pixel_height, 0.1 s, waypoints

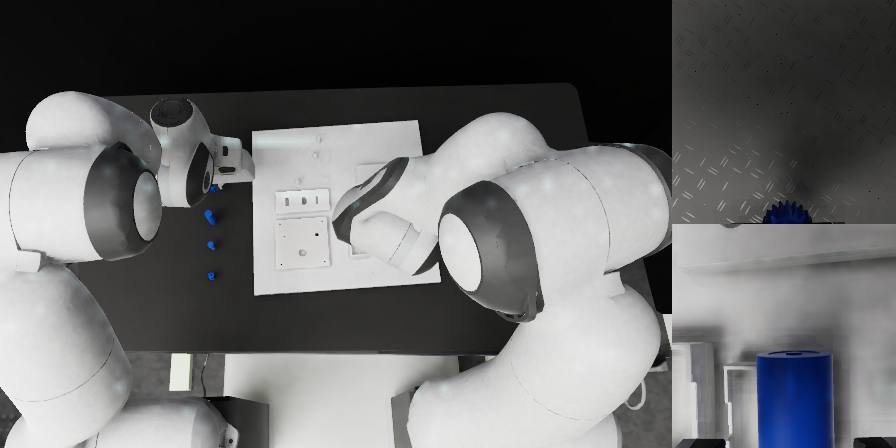R 103 1011 345, -20 98 -1, 98 20 5, 48. L -282 1020 474, 0 100 -1, 100 0 7, 14. Camera 1057, -1 94 35, 100 1 0

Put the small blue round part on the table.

R392237034500498501501 L213184025501501500486
